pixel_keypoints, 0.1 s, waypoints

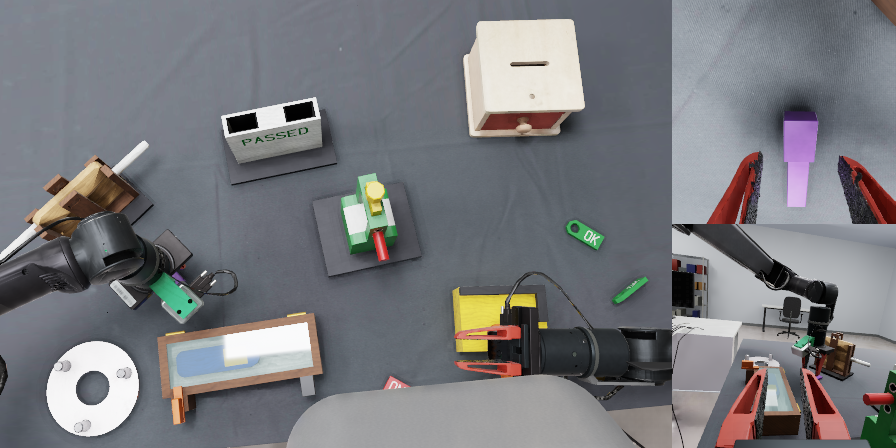R 158 150 695, -99 -3 -13, 2 -99 11, 27. L -253 75 875, 0 22 98, -70 69 -16, 41. Camera 921, 0 -22 -98

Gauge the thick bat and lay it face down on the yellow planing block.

R728689498633718499632658500 L303554491312596492345549493
